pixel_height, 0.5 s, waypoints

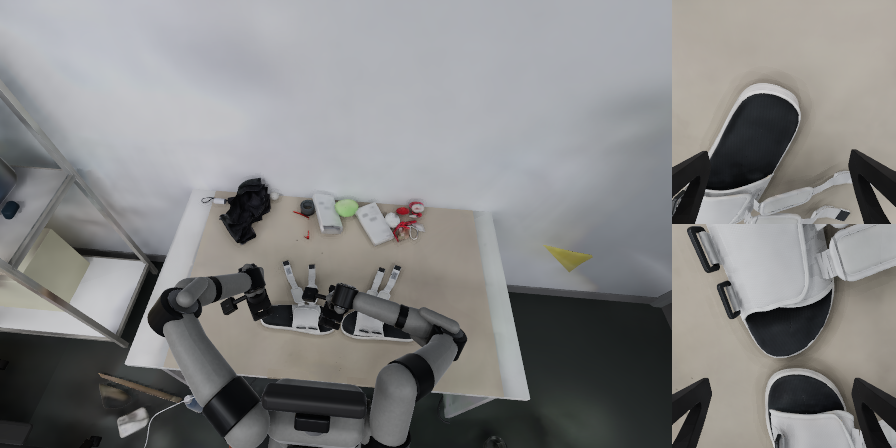R 15 1168 441, -17 98 5, 27 0 96, 90. L -227 1162 464, -5 100 5, -44 -7 90, 88. Camera 1292, 2 82 57, 100 -3 0

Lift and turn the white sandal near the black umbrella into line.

done
